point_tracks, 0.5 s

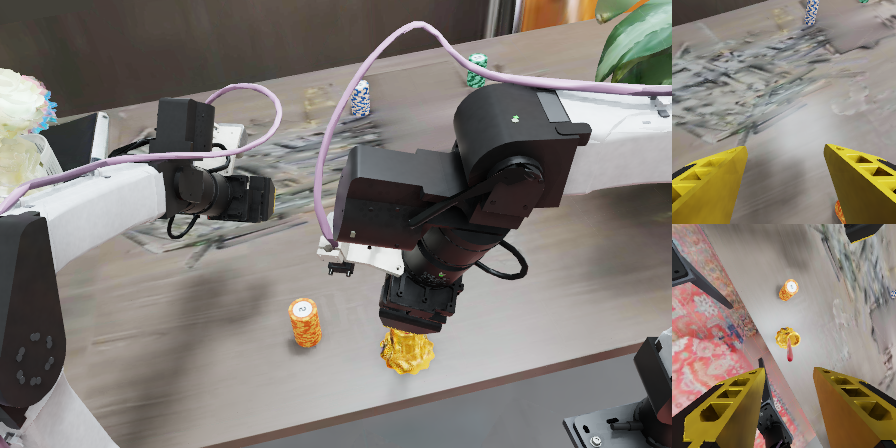R 70 65 586, -18 40 90, 20 -88 43, 49. L -147 -37 834, 19 3 98, 98 7 -19, 76. Camera 701, -9 -71 -70
0: (445.0, 243.8, 0.478)
1: (398.9, 318.3, 0.571)
2: (409.1, 256.5, 0.601)
10: (200.9, 191.9, 0.716)
11: (266.7, 200.6, 0.824)
12: (204.9, 196.8, 0.843)

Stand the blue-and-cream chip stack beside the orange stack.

0: (444.0, 244.6, 0.481)
1: (402.4, 317.3, 0.576)
2: (412.5, 255.0, 0.605)
10: (199.9, 188.8, 0.712)
11: (266.8, 196.8, 0.821)
12: (204.1, 192.8, 0.839)
